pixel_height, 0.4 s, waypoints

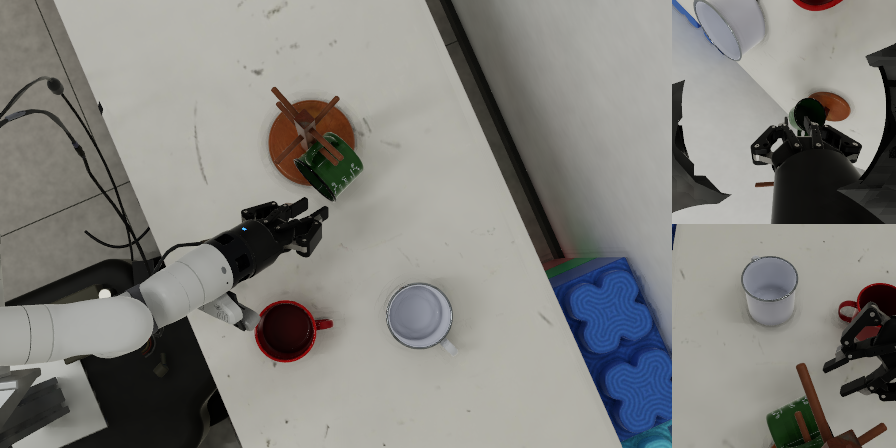R -40 1336 79, 65 62 44, -76 52 38, 40. Camera 1493, 0 100 4, 100 0 0

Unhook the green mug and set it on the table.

R336190121504503498499
